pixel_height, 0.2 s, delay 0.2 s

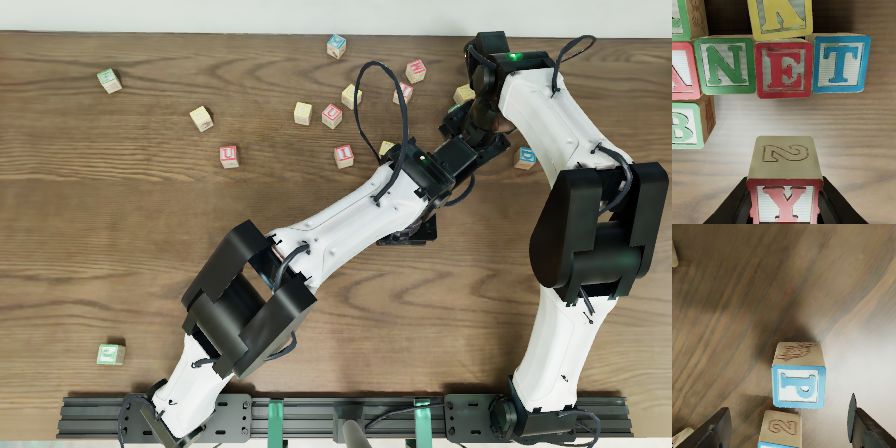R 243 719 383, 0 100 6, 55 5 -83, 53. L 115 711 226, 4 100 4, 100 -4 0, 29. Camera 787, 2 95 32, 100 -2 0

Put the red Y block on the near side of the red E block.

R461155065499499500501 L396234075500500500490
